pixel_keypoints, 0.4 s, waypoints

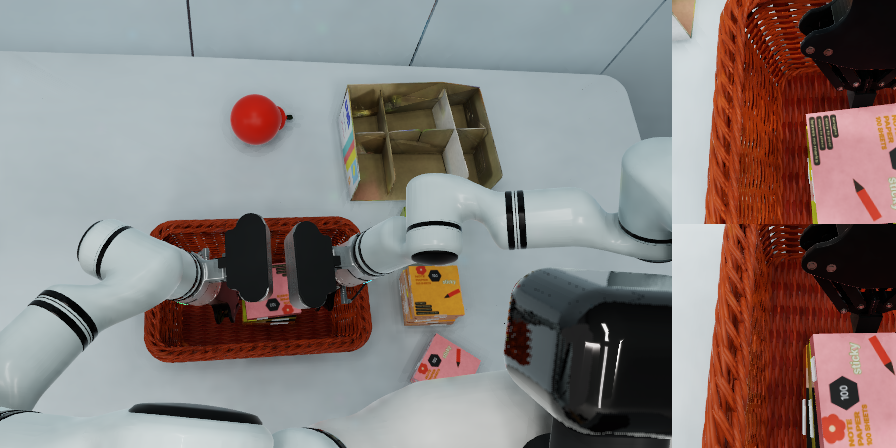R -47 94 914, -45 30 84, -10 -95 28, 0. L -143 102 893, 16 22 96, 10 97 -24, 0. Camera 928, 15 -40 -91

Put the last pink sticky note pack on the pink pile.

R503564482464603482463584482 L379585486410611488409591488
